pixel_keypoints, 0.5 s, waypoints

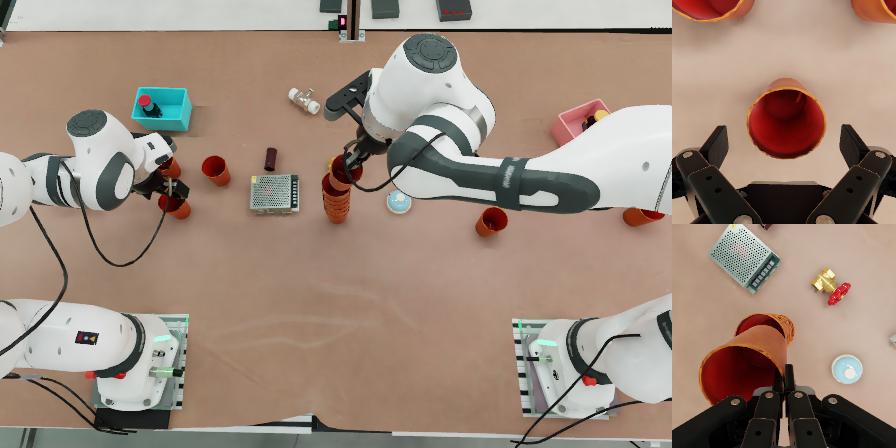R 45 -132 848, -23 24 94, 72 -61 33, 5. L -441 -67 1050, 2 32 95, 99 11 -5, 88. Camera 1061, -1 -32 -95

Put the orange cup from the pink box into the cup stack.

R532372513510412512516405510 L312433500355465500312458500
